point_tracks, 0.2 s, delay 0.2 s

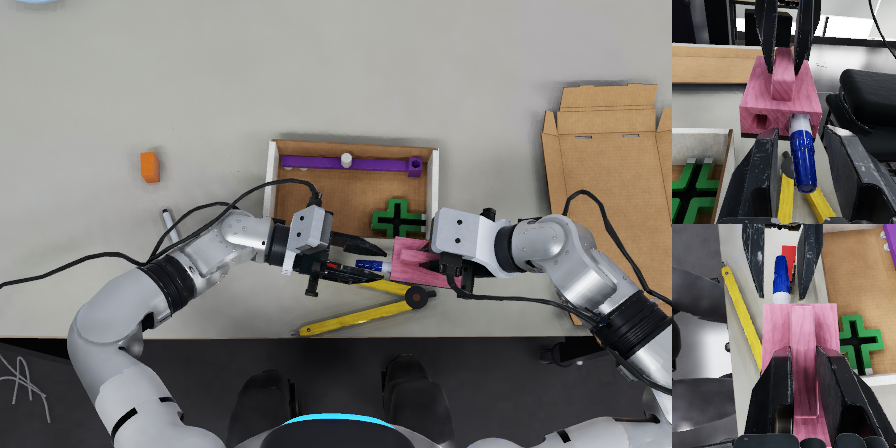R 110 40 823, -67 11 73, 15 -95 28, 14. L 49 49 844, 98 20 9, -15 90 -40, 26. Camera 938, 0 -28 -96
0: (515.7, 248.7, 0.735)
1: (426.9, 271.3, 0.818)
2: (430.1, 243.9, 0.827)
10: (279.2, 245.2, 0.834)
11: (373.6, 282.2, 0.835)
12: (378.4, 247.4, 0.853)

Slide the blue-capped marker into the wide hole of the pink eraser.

0: (516.4, 248.3, 0.735)
1: (428.4, 265.0, 0.820)
2: (430.4, 248.8, 0.826)
10: (262.9, 239.0, 0.809)
11: (360.6, 279.0, 0.808)
12: (366.0, 236.2, 0.830)
